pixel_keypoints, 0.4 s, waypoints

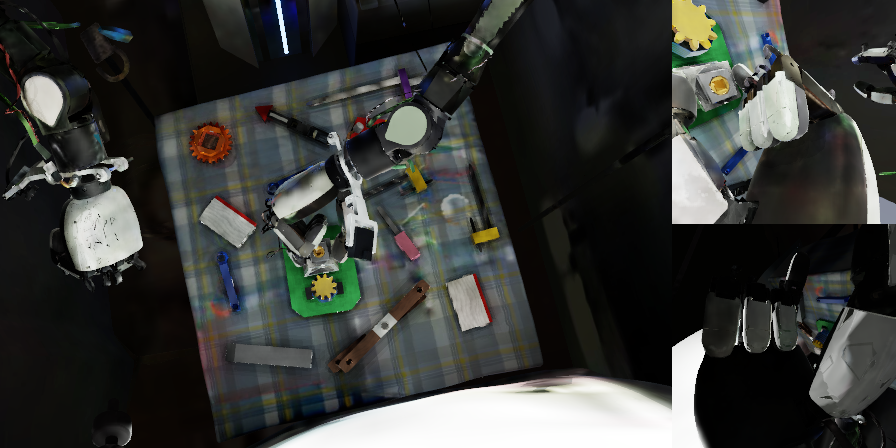R -330 25 988, -3 12 99, -38 -92 10, 47, tips 38 111 73, 40 40 79, 22 77 8, 37 76 -6, 51 75 -20. L -24 44 1047, 3 48 88, -99 14 -5, 37, tips 45 -100 68, 42 -36 71, 27 -70 9, 41 -69 -5, 55 -66 -17. Camera 1104, 0 -20 -98

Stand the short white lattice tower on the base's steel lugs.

R226514500266565500247491500t500499500 L479488508470550508496545507t500500500i500500500
